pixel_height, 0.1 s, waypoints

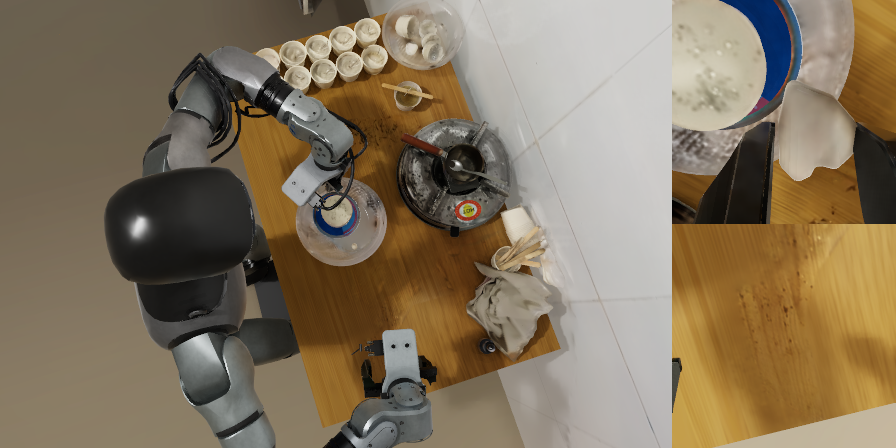R 90 887 -83, -3 94 34, 100 2 5, 80. L -32 921 239, -12 98 -14, -73 0 68, 27. Camera 1044, -1 99 17, 100 1 0

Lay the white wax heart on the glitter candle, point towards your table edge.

R394362157500500500501 L328187129500523500494
